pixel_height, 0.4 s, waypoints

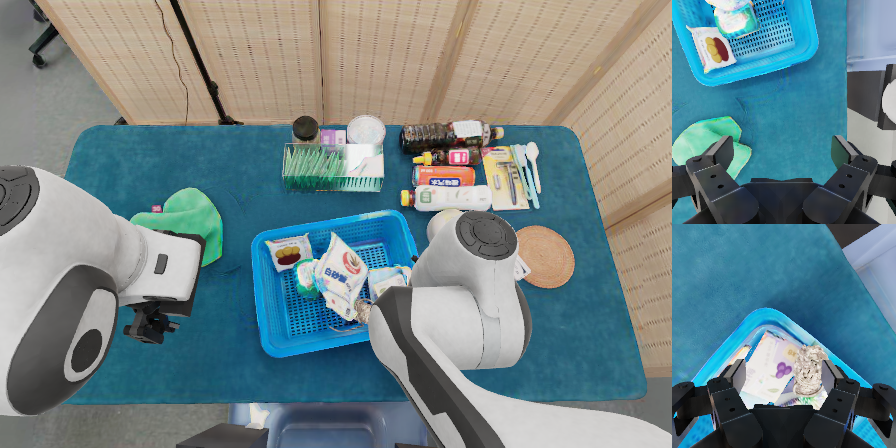R 155 717 114, -5 99 -9, -63 -10 -77, 68. L -231 558 106, 2 100 0, -8 0 -100, 85. Camera 875, 1 93 37, 100 -1 0

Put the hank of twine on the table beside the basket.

R398316153498499503501
